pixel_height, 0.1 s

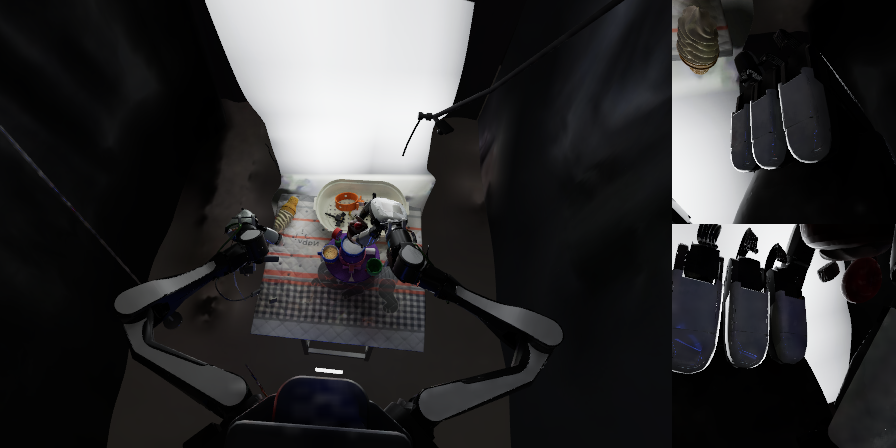R 74 931 547, -82 52 23, -24 5 -97, 49, tips 34 108 73, 37 33 79, 22 74 7, 37 72 -7, 50 71 -23. L -196 1050 588, 58 73 37, -74 27 62, 78, tips 20 -123 81, 20 -19 83, 19 -76 9, 34 -74 0, 49 -77 -18. Camera 1162, 1 86 52, 100 -1 0

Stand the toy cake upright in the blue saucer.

R356232221496500504451t500500500 L268236112500500500497t500500500i500500500
